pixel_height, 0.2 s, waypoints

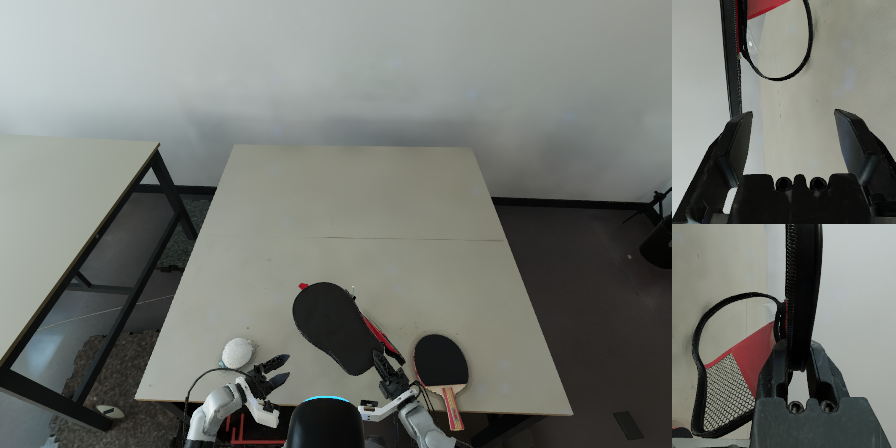R 91 849 324, -48 4 88, -1 -100 4, 14. L -136 895 315, 76 26 59, -8 95 -31, 64. Camera 1034, -1 74 67, 100 1 0

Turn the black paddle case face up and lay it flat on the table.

R384349196501507506486 L297365130504499501501
